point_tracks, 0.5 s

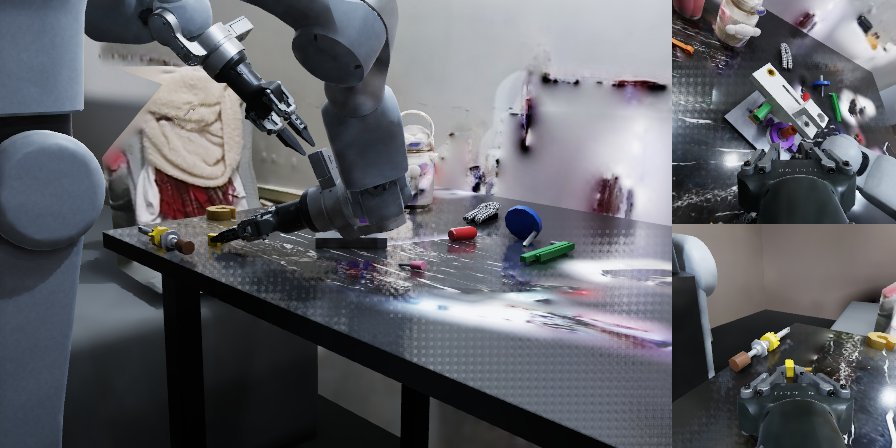R -198 23 1239, -89 24 38, 34 -20 92, 12. L -51 -133 1259, 69 72 10, 51 -39 -77, 31. Camera 304, 0 -98 -22
0: (279.6, 220.4, 1.194)
1: (212.6, 239.7, 1.224)
2: (221.8, 235.6, 1.253)
10: (256.1, 93.6, 1.247)
11: (313.1, 138.4, 1.240)
12: (298.7, 152.4, 1.279)

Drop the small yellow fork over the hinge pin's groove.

0: (310.9, 182.0, 1.146)
1: (244.0, 198.7, 1.191)
2: (250.9, 198.2, 1.209)
10: (256.1, 93.5, 1.247)
11: (313.2, 138.3, 1.240)
12: (298.6, 152.5, 1.279)
